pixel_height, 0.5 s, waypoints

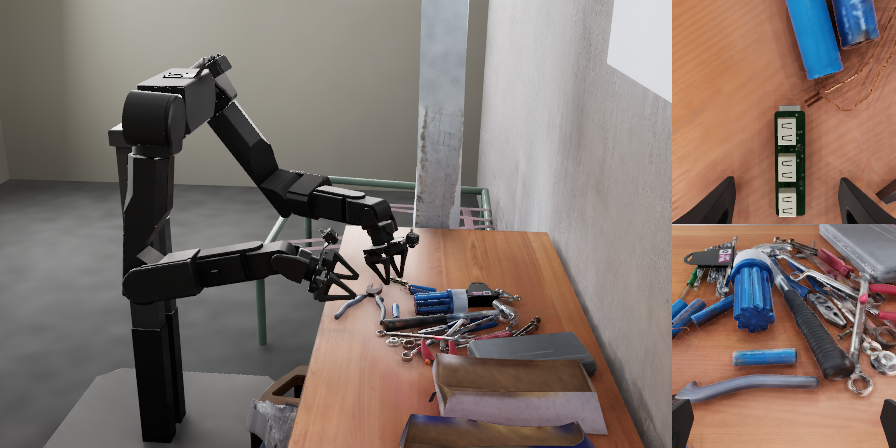R 36 709 1545, 93 37 -8, -9 0 -100, 100. L 144 780 1748, 27 94 -22, -63 0 -78, 55. Camera 794, 0 34 94, 100 0 0

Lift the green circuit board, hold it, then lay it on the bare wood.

L393277014500500500445
